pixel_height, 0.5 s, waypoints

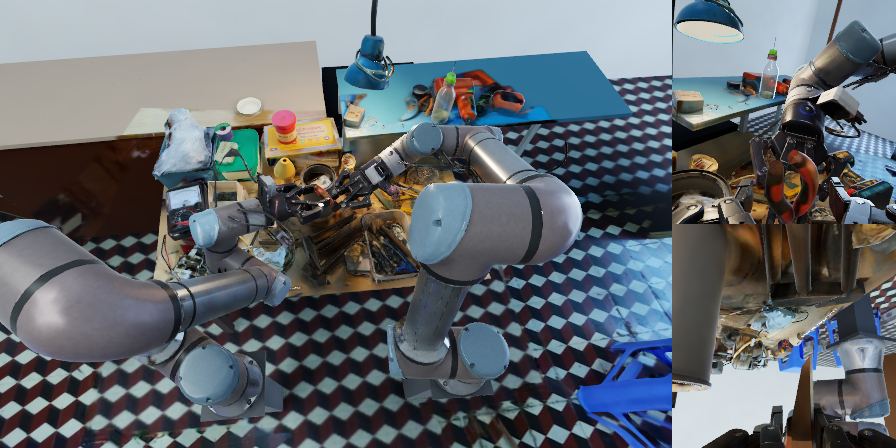R -13 795 530, -81 35 -46, 49 0 -87, 26. L -48 737 516, 80 32 51, 58 -19 -79, 64. Camera 1006, -1 86 50, 100 1 0

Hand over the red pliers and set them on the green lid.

R334204211500500500474 L324194265499499499500
